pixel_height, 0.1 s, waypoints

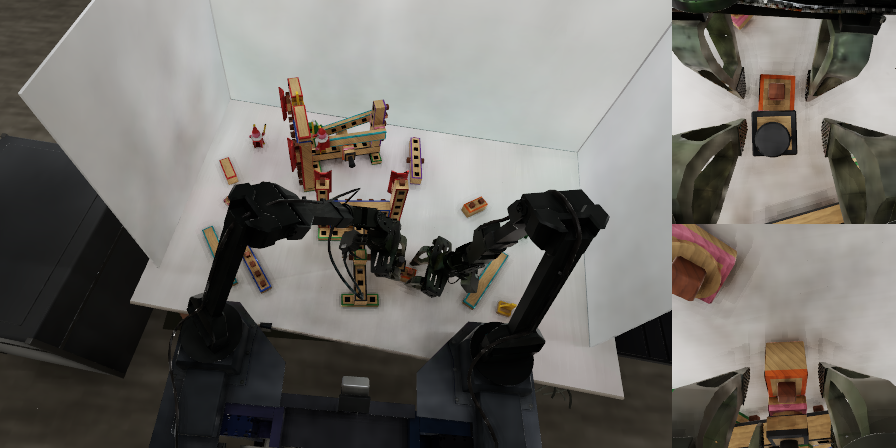R 205 968 410, -48 86 14, -34 -3 -94, 54. L 167 934 413, 42 90 -14, -27 -2 -96, 55. Camera 996, 1 87 50, 100 -1 0

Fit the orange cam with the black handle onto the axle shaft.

R418273058499498500501 L398264062501497500500
